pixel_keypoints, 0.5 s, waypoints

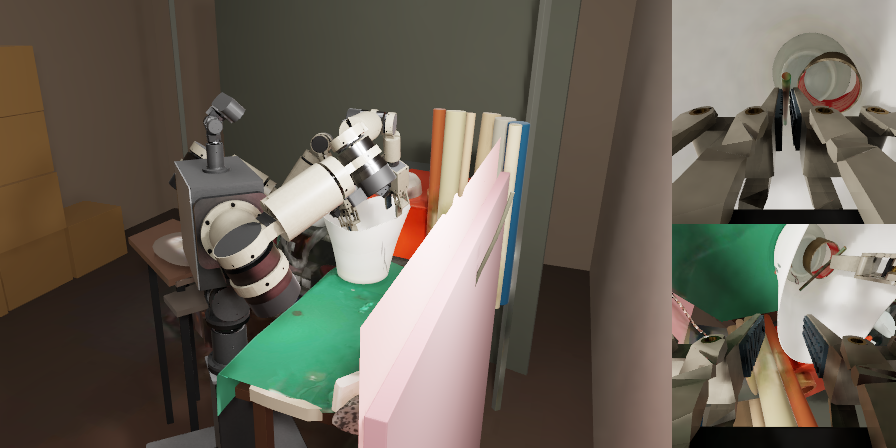R 166 -45 1576, 10 64 76, -64 -54 54, 33. L 62 41 1731, 36 92 16, -53 6 84, 6. Camera 766, 0 -94 -34

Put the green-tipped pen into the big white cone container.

R556433500565485499550469502 L509486501520539499523538504
